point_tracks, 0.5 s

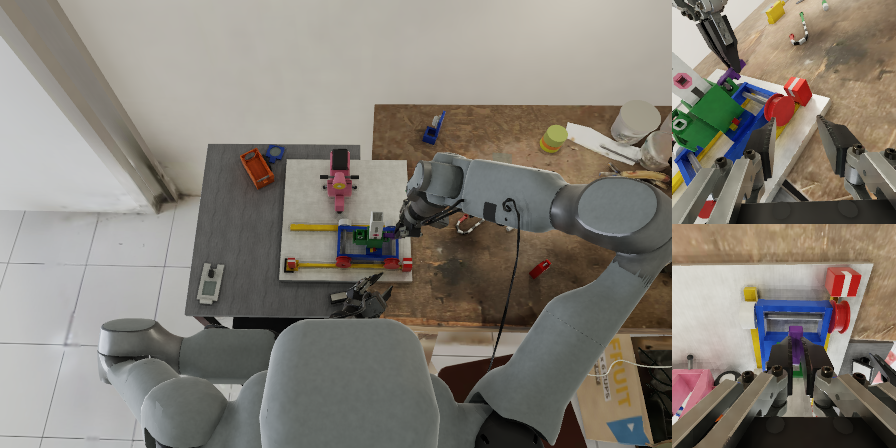R 147 27 1219, -24 39 89, -2 91 -41, 11. L 117 137 1202, 55 -43 72, 59 80 2, 36. Camera 1229, -1 -40 -91
0: (415.7, 214.7, 1.112)
1: (396.6, 229.1, 1.225)
2: (396.9, 240.8, 1.213)
10: (358.9, 309.0, 1.116)
11: (391.8, 290.9, 1.203)
12: (378.0, 272.2, 1.201)

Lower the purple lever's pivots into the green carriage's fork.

0: (415.5, 215.4, 1.117)
1: (396.6, 231.8, 1.227)
2: (396.8, 239.3, 1.219)
10: (358.8, 309.0, 1.116)
11: (391.8, 291.0, 1.203)
12: (377.9, 272.0, 1.201)
